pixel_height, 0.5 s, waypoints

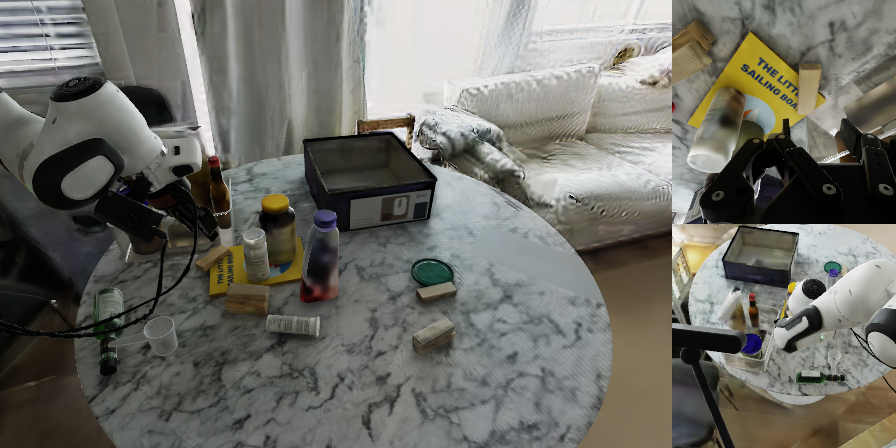R -262 472 651, 21 92 32, -84 0 55, 56. Camera 566, 0 57 82, 100 -1 0

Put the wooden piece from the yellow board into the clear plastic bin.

R205239075500499499499
